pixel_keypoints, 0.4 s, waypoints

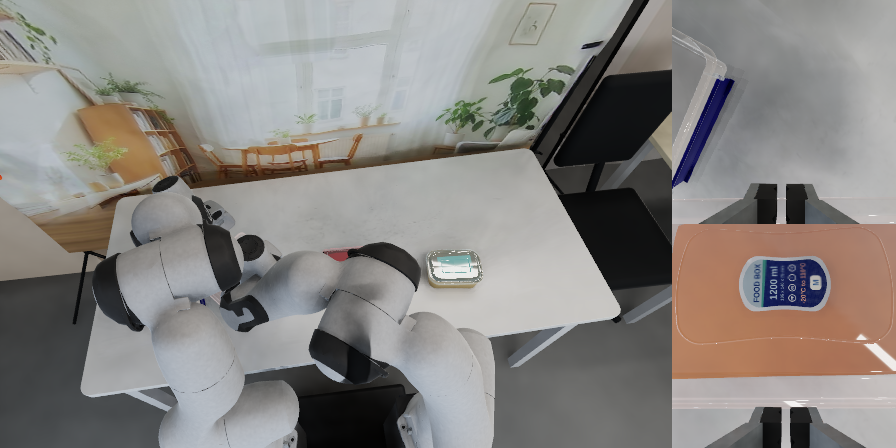R -239 170 1157, -16 41 90, 65 -64 41, 5. L -368 81 1209, 20 64 74, 65 -65 39, 5. Camera 1182, -2 -55 -83

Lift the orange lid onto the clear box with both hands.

R404560504401588499408574504 L341518485366547490359561484
